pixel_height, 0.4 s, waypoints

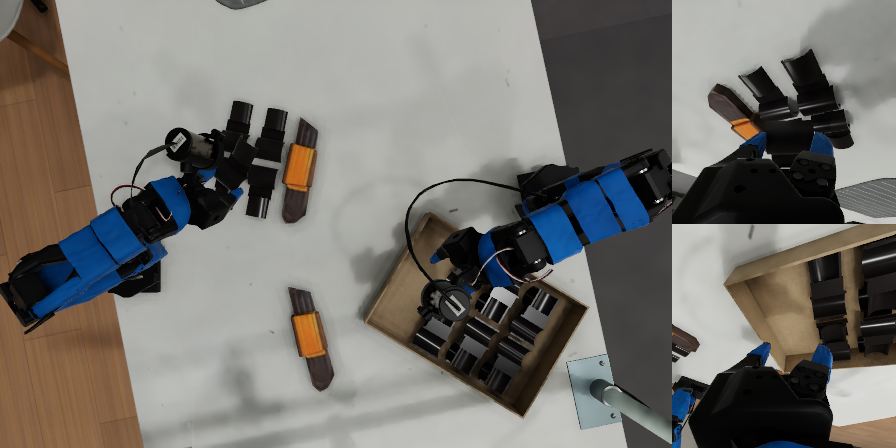R 145 622 -52, -37 91 -19, 64 10 -76, 49. L -157 639 66, 43 85 31, -75 15 64, 41. Camera 710, -1 100 2, 100 1 0

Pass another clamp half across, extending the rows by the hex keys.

R471271063525475464499 L188190048460458536477
